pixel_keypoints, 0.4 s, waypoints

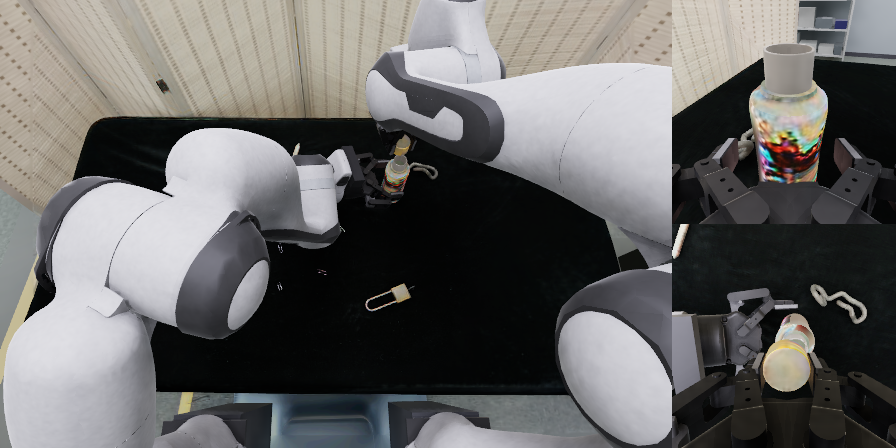R 138 -168 760, -5 40 91, 96 -24 16, 36. L 141 -111 891, 90 -11 42, 29 88 -38, 85. Camera 852, -1 -40 -92

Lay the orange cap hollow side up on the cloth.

R587335501546395472553396476 L479446448534469442520410449
